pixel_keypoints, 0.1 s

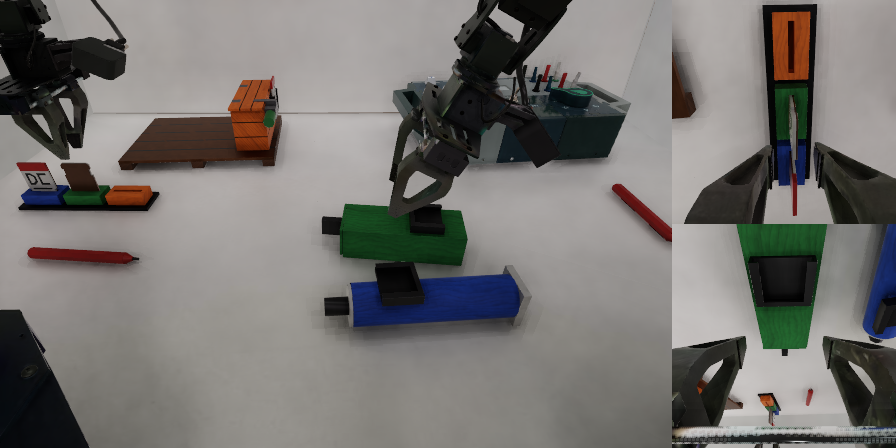R 71 -39 454, -41 69 59, -14 59 -79, 67. L -368 -108 540, 0 80 59, -2 59 -80, 25. Camera 324, -1 -80 -60

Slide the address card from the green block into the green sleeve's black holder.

R623312500562421504560483496 L195264507225412503246388509
